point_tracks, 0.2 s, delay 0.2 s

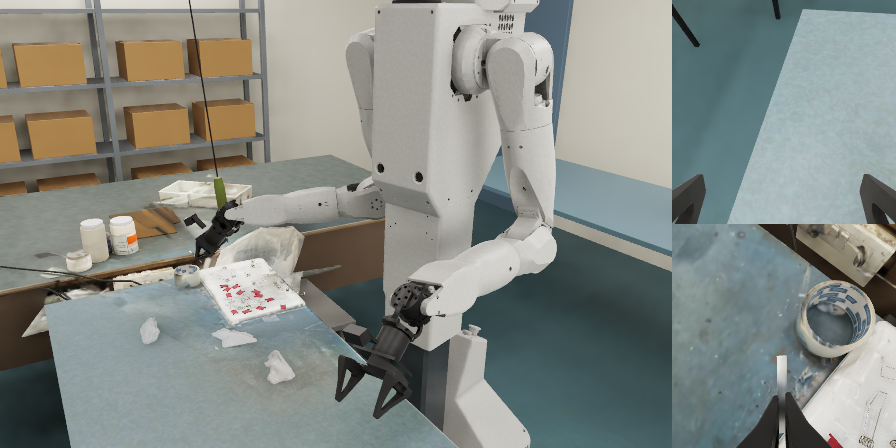R -437 103 1878, -60 62 50, 34 -36 87, 4. L 40 316 1043, -50 78 -37, -68 -9 73, 90. Base. Head -55 55. Camera 882, 0 -94 -34
0: (217.5, 233.1, 1.818)
1: (196.4, 257.9, 1.867)
2: (200.4, 254.8, 1.888)
10: (390.5, 344.7, 1.088)
11: (337.7, 393.8, 1.083)
12: (381.8, 412.9, 1.003)
base: (0.000, 0.000, 0.000)
head: (-0.960, 0.967)

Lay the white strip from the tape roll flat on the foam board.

0: (228.4, 239.7, 1.806)
1: (209.4, 266.7, 1.854)
2: (212.8, 264.2, 1.872)
10: (390.5, 344.7, 1.088)
11: (337.7, 393.8, 1.083)
12: (381.7, 412.9, 1.003)
